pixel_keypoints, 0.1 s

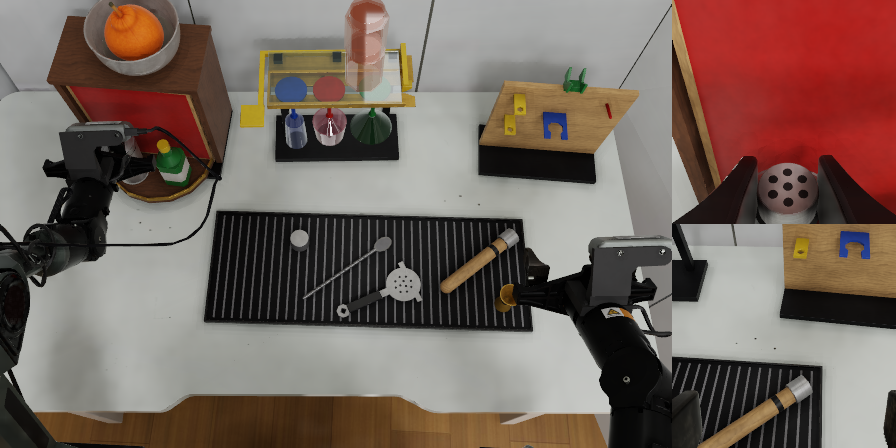R 292 42 790, -4 -52 85, 100 -3 3, 80. L -362 -142 981, -5 -73 68, 100 -4 2, 25. Camera 1001, 0 -39 -92

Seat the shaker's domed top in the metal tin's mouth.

R763639500685551500765547500 L261448505287369504265370504
